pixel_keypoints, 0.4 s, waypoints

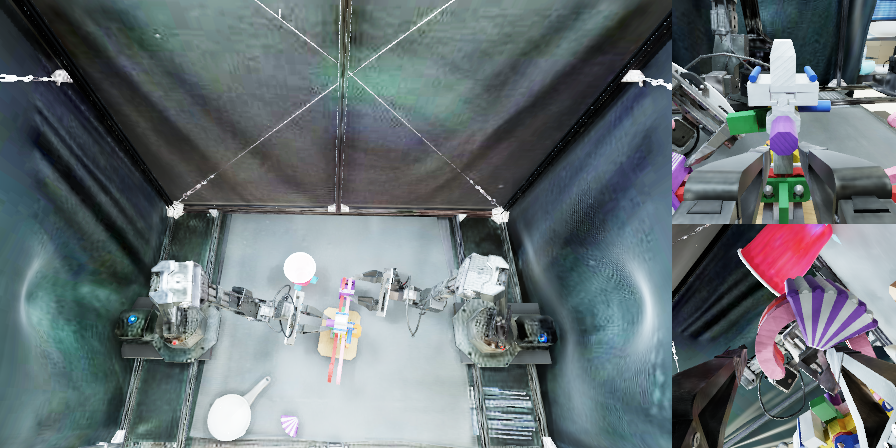R 54 195 1159, -98 -16 11, -11 93 34, 60. L -25 287 1091, 99 17 -4, -17 89 -43, 19. Camera 1240, 1 -44 -90

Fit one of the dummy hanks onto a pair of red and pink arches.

R561605496525575496521612499 L451637500490655502493640498
